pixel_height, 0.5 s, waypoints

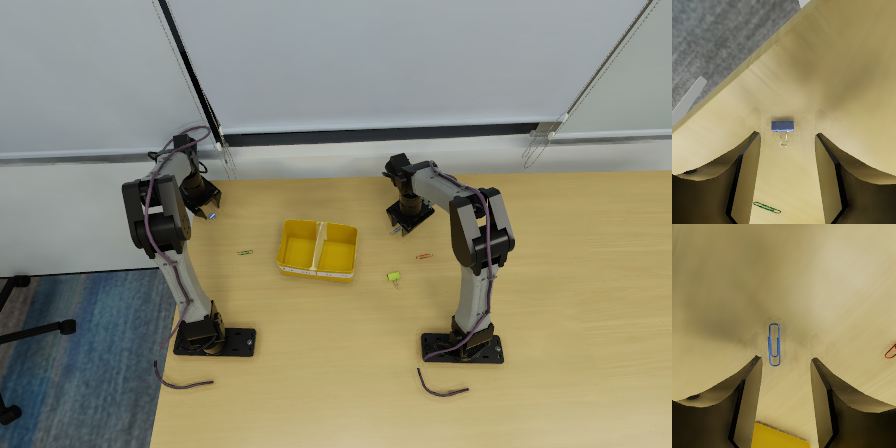R 194 960 516, 18 98 8, 58 -4 -82, 40. L -377 960 575, -14 98 12, 63 0 77, 45. Camera 989, 0 88 48, 100 0 0

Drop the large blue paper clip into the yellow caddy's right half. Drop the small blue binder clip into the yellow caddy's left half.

R399228013504500502501 L210215009500500501501
